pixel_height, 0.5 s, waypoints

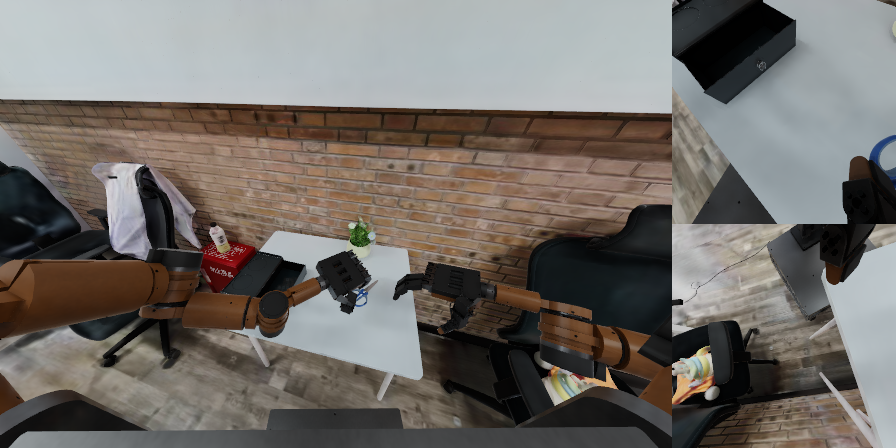R 310 596 343, -7 96 -27, 35 -23 -91, 131, tips -94 -52 164, -166 -192 133, -142 -214 126, -37 -90 44, -19 -109 34. L 57 613 436, -6 99 10, 33 -7 94, 53, tips -95 72 151, -115 139 150, -79 143 151, -37 90 42, -18 109 35. Base. Camera 716, 0 57 82, 100 0 0

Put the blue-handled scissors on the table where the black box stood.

R429314121500500500499t501501500i499500500m500500500r500500500l500500500 L338298061500489499498t500500500i500500500m500500500r500500500l500500501 B500500500
